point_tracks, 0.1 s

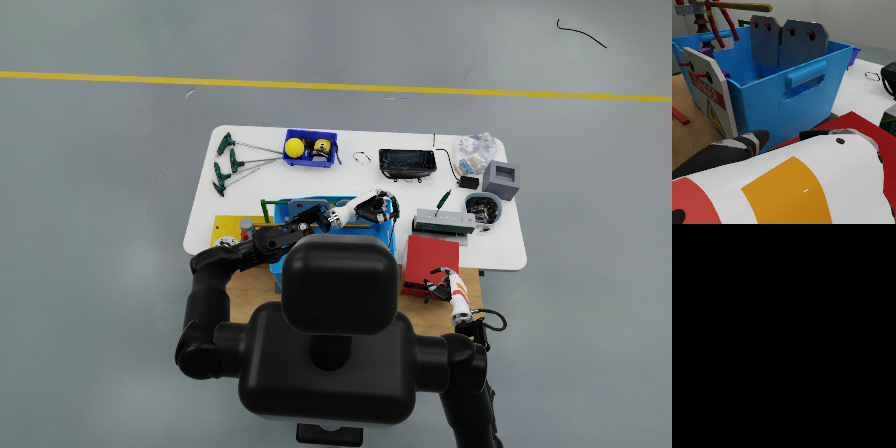R 268 152 1190, -75 -47 47, 65 -64 41, 25, tips -40 128 184, -44 175 203, -47 126 145, -65 132 133, -87 137 128. L 159 -36 1072, 92 12 -37, 31 -79 52, 17, tips 36 111 196, 39 165 208, 41 119 149, 61 124 139, 84 127 136. Camera 1284, 2 -50 -87
0: (465.2, 299.2, 1.134)
1: (423.8, 281.5, 1.180)
2: (432.5, 271.0, 1.199)
3: (-0.040, 0.128, 0.184)
4: (-0.044, 0.175, 0.203)
5: (-0.047, 0.126, 0.145)
6: (-0.065, 0.132, 0.133)
7: (-0.087, 0.137, 0.128)
10: (353.6, 205.3, 1.116)
11: (398.3, 204.6, 1.082)
12: (394.9, 215.7, 1.062)
13: (0.036, 0.111, 0.196)
14: (0.039, 0.165, 0.208)
15: (0.041, 0.119, 0.149)
16: (0.061, 0.124, 0.139)
17: (0.084, 0.127, 0.136)

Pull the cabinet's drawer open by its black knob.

0: (464.9, 308.5, 1.148)
1: (424.3, 290.2, 1.201)
2: (435.2, 278.7, 1.221)
10: (353.7, 205.2, 1.116)
11: (397.5, 207.1, 1.077)
12: (395.7, 213.0, 1.067)
